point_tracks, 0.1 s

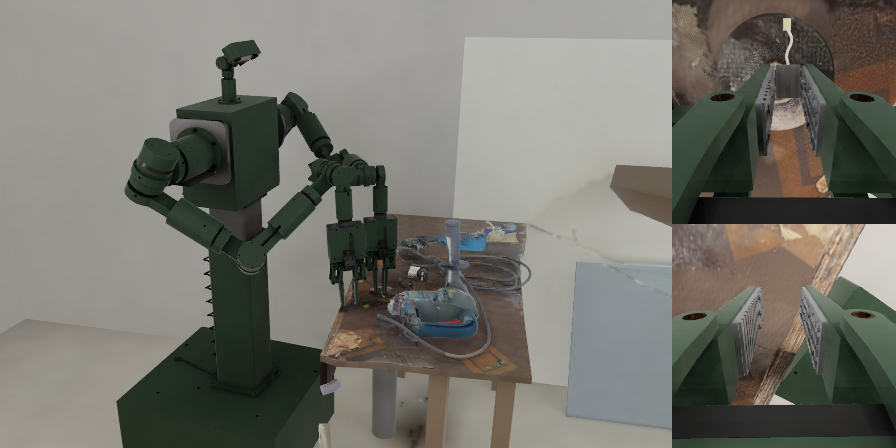R 35 201 1717, 5 93 36, -98 13 -18, 25. L 133 187 1922, 2 96 29, -98 8 -20, 17. Camera 857, 0 -94 -34
0: (346.8, 258.1, 1.674)
1: (357.2, 297.5, 1.721)
2: (340.8, 300.0, 1.713)
10: (380.3, 248.4, 1.887)
11: (374.3, 286.6, 1.918)
12: (386.1, 285.4, 1.926)

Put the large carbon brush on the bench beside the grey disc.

0: (346.9, 258.1, 1.674)
1: (357.4, 297.4, 1.721)
2: (340.6, 300.0, 1.713)
10: (380.3, 248.4, 1.887)
11: (375.3, 286.5, 1.919)
12: (385.2, 285.5, 1.925)
